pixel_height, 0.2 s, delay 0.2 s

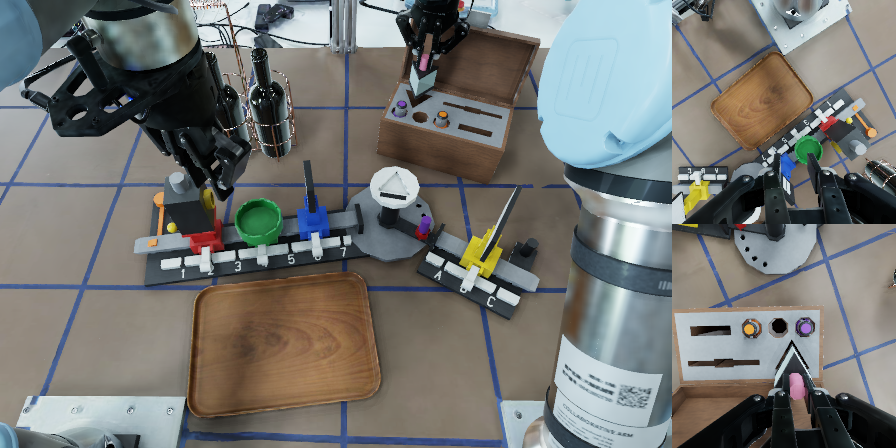R 170 509 702, 0 100 0, -93 0 36, 17. L -145 370 294, 1 100 0, -86 0 52, 33. Camera 702, -1 84 54, 100 1 0

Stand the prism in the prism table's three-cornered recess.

R425058203500487500483 L211182331500500500499
